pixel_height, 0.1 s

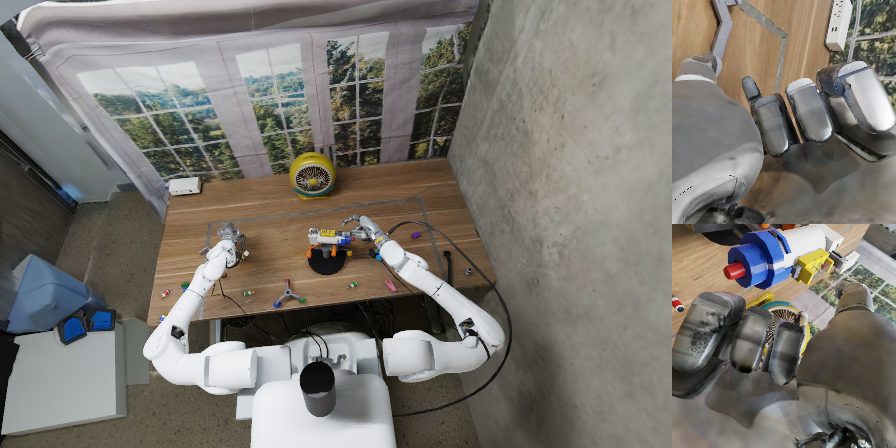R 11 1137 717, -86 50 11, -29 -30 -91, 41, tips -40 -140 239, -38 -192 240, -11 -149 138, 8 -150 135, 27 -154 126. L -492 1321 759, -66 74 12, 11 -7 99, 26, tips -52 149 232, -52 184 233, -27 152 133, -6 155 129, 17 164 122. Camera 1406, -1 84 55, 100 1 0

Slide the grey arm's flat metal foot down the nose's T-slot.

R343229270500500500503t500499500r500500500 L226244073501499509499i500500500
